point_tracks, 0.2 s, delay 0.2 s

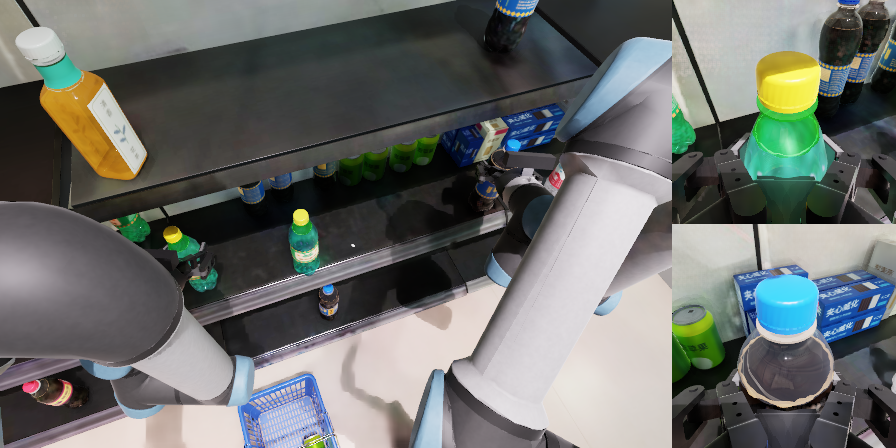R 391 -137 908, 8 -47 88, 100 9 -4, 60. L -309 49 786, 5 -47 88, 100 5 -3, 57. Camera 1279, 1 -53 -85
0: (515.5, 186.0, 0.803)
1: (481.8, 165.6, 0.910)
2: (515.3, 168.3, 0.907)
10: (161.8, 282.5, 0.680)
11: (206.1, 248.5, 0.785)
12: (169.6, 246.6, 0.787)

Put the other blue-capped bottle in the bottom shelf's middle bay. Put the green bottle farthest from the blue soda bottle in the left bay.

0: (518.2, 181.5, 0.789)
1: (492.0, 162.4, 0.896)
2: (509.1, 163.7, 0.894)
10: (157.8, 278.8, 0.666)
11: (193.9, 244.2, 0.771)
12: (175.9, 243.3, 0.772)
